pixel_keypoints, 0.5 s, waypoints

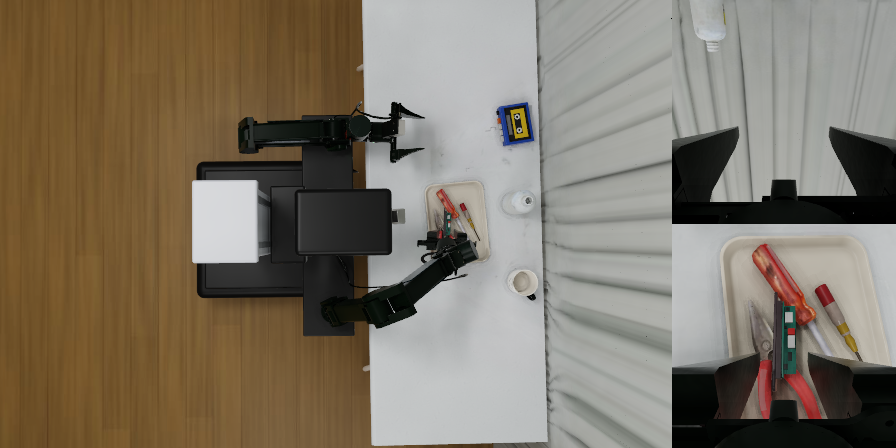R 340 22 1959, 15 -46 88, 99 4 -15, 43. L 237 -254 1794, 100 3 2, 3 -100 4, 84. Camera 2009, 1 -2 -100

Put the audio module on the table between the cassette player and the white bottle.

R610538512601509511619511512 L542363500
